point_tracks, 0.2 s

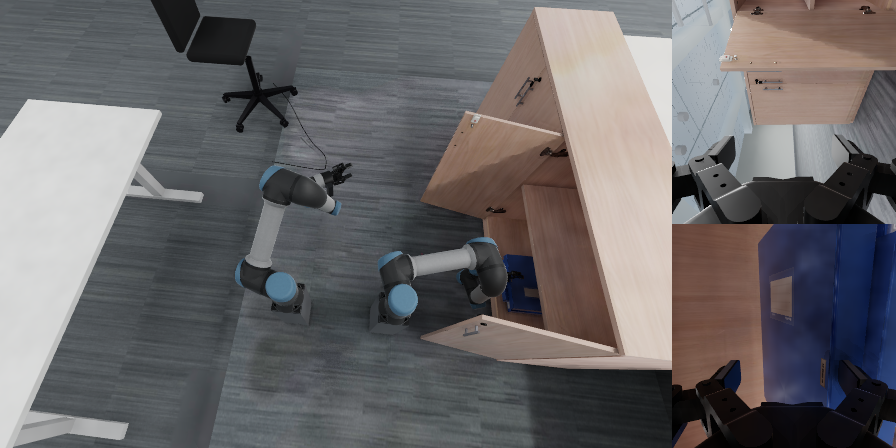R 1004 308 1734, 91 26 32, -40 35 85, 85. L 75 -272 1563, 92 -37 17, 0 42 91, 85. Camera 1855, 0 -42 -91
0: (499.1, 274.5, 1.696)
1: (523.5, 277.0, 1.690)
2: (506.9, 280.6, 1.779)
10: (329.1, 178.3, 1.543)
11: (350.5, 176.0, 1.611)
12: (351.4, 164.1, 1.516)

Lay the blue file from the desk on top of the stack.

0: (501.3, 274.8, 1.697)
1: (525.6, 277.2, 1.691)
2: (508.9, 280.9, 1.780)
10: (329.1, 178.3, 1.542)
11: (350.4, 176.0, 1.611)
12: (351.4, 164.0, 1.515)
